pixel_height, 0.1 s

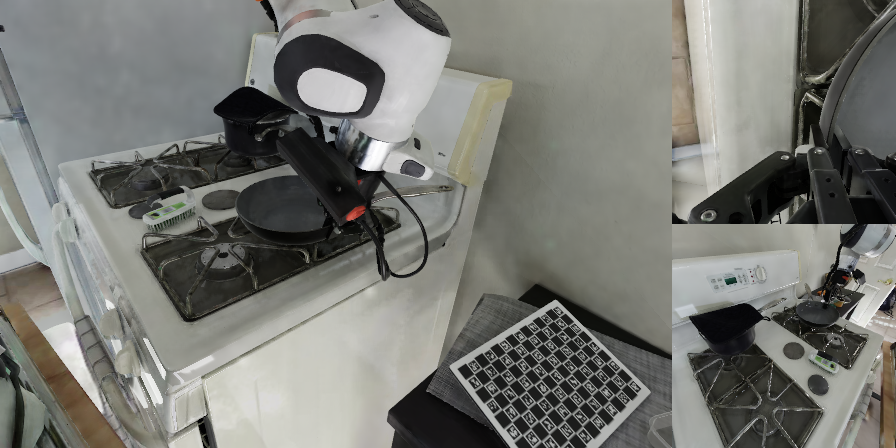R 5 342 537, -24 93 29, -60 -37 71, 9. Camera 409, 2 53 85, 100 -4 0

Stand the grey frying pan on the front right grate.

R330229069500500500491
